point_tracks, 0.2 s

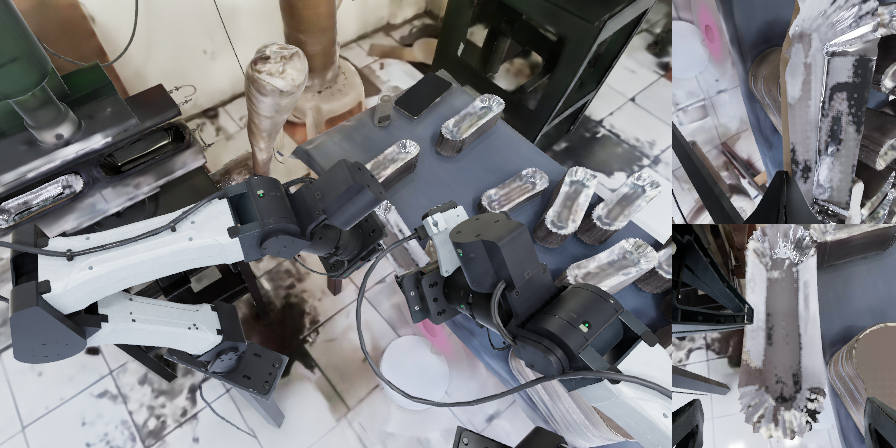R 127 62 604, -31 -15 94, 89 -38 24, 83. L 63 36 661, 57 17 81, 69 -63 -35, 0. Camera 790, 0 -53 -85
0: (480.1, 294.0, 0.491)
1: (394.8, 283.3, 0.591)
2: (456.9, 253.6, 0.616)
10: (332.4, 235.9, 0.564)
11: (382.0, 243.4, 0.657)
12: (372.5, 251.4, 0.664)

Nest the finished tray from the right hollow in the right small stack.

0: (480.1, 294.0, 0.491)
1: (394.6, 283.4, 0.591)
2: (457.1, 253.5, 0.616)
10: (331.4, 236.9, 0.564)
11: (381.2, 244.3, 0.657)
12: (371.8, 252.2, 0.664)
